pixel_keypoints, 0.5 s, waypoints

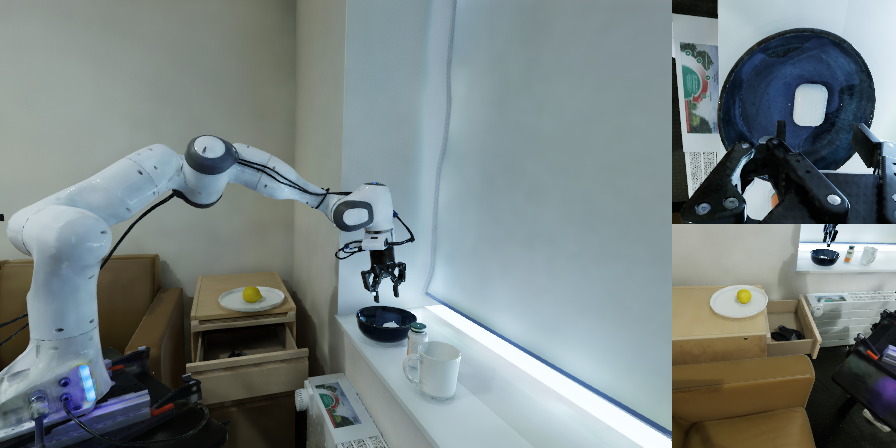R 152 222 1087, 12 97 19, 93 -18 33, 60. Camera 709, 0 -99 -13

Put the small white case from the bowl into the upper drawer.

R548561507542622506563613505
